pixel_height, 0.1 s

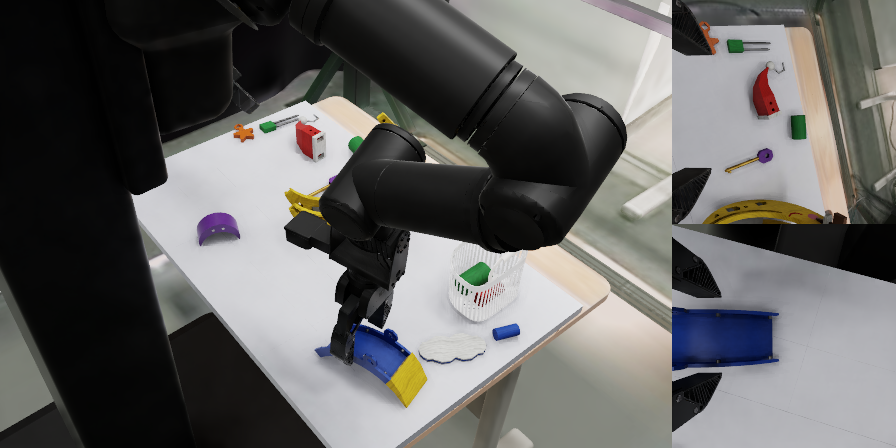R 43 845 657, -3 100 3, 58 0 81, 79. L -158 720 1126, 53 82 22, 39 0 -92, 107. Camera 898, 0 68 73, 100 0 0

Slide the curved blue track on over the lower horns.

R361343044500500500499 L251099177500500500501
